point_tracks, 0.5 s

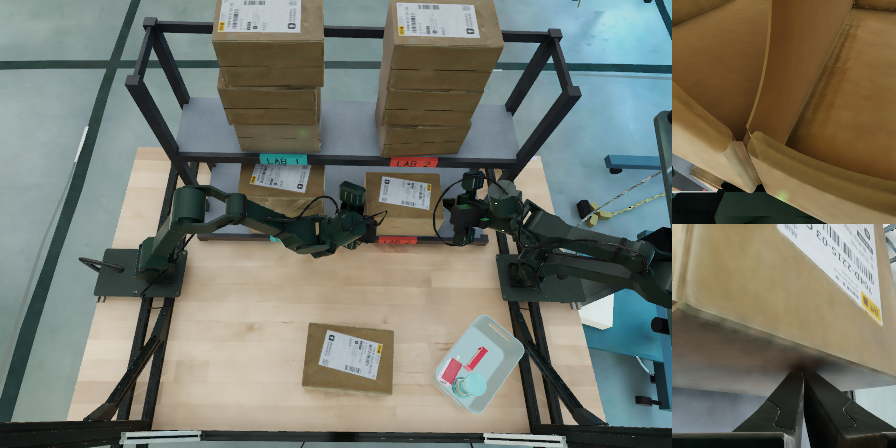R 279 -58 1054, -66 -30 70, 4 -93 -36, 0. L 66 -57 1052, 49 -55 68, 6 -76 -65, 0. Camera 1028, 3 -43 -90
0: (486.4, 214.4, 0.971)
1: (443.6, 205.1, 1.058)
2: (444.6, 197.8, 1.050)
10: (339.2, 227.7, 0.970)
11: (362.1, 198.9, 1.045)
12: (361.4, 205.0, 1.059)

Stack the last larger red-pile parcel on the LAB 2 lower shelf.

0: (501.0, 221.4, 0.922)
1: (453.4, 213.0, 1.006)
2: (454.6, 205.2, 1.000)
10: (327.9, 236.0, 0.916)
11: (354.5, 207.5, 0.993)
12: (352.9, 213.8, 1.006)
